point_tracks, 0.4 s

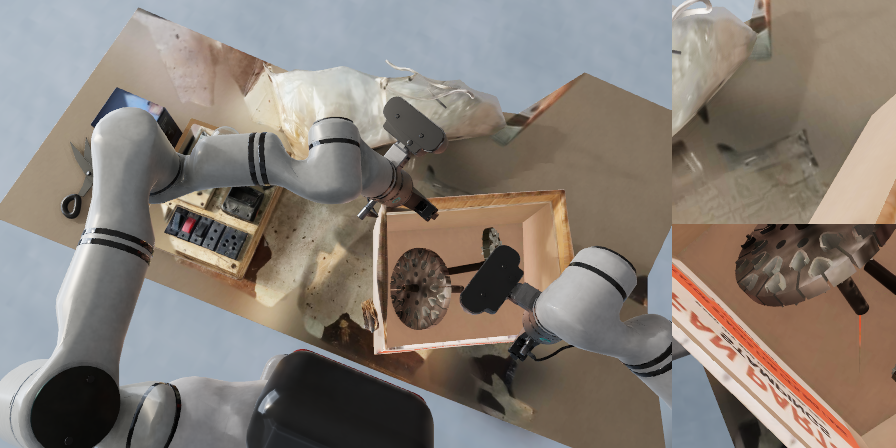R 296 177 753, 17 36 92, 62 -76 18, 24. L 148 -35 811, 47 13 87, 62 66 -43, 20. Camera 973, 0 -27 -96
0: (542.2, 324.5, 0.643)
1: (516.9, 348.6, 0.749)
2: (532.4, 325.8, 0.757)
10: (398.3, 189.7, 0.706)
11: (431.8, 211.0, 0.803)
12: (415.3, 195.9, 0.820)

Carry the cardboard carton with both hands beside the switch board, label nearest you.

0: (497.2, 317.3, 0.643)
1: (482.0, 337.2, 0.751)
2: (490.3, 327.8, 0.755)
10: (375.0, 168.1, 0.708)
11: (409.6, 191.8, 0.805)
12: (402.5, 183.9, 0.814)
